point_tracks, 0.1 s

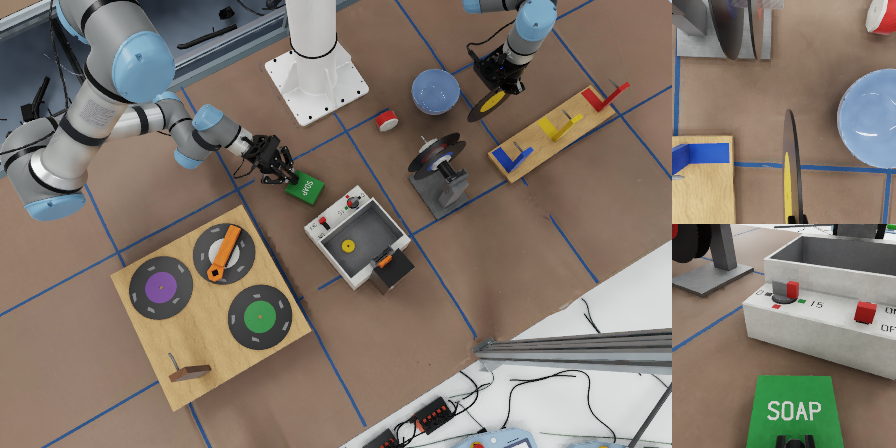R -129 -135 1479, 68 51 53, -46 86 -22, 16. L 445 -372 1341, 6 22 97, -54 -81 22, 3. Camera 1445, 0 -26 -97
0: (263.3, 156.4, 1.416)
1: (296.3, 174.4, 1.483)
2: (290.6, 184.4, 1.475)
10: (510.8, 64.4, 1.224)
11: (495.8, 84.9, 1.343)
12: (501.0, 91.3, 1.338)

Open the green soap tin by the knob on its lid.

0: (263.1, 156.2, 1.415)
1: (294.9, 176.4, 1.481)
2: (291.6, 182.0, 1.477)
10: (553.3, 59.6, 1.234)
11: (535.9, 80.1, 1.354)
12: (540.7, 85.5, 1.349)
